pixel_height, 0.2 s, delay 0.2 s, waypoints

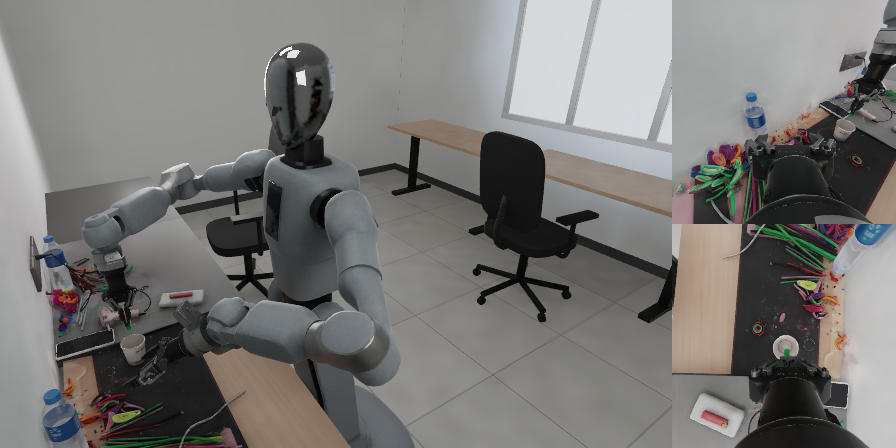R -619 815 1036, 8 99 -12, -82 -1 -58, 3. L -481 753 782, -85 53 5, 6 0 100, 90. Camera 927, 0 42 91, 100 0 0

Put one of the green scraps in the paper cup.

R135347038501504499515 L134371174500500500500
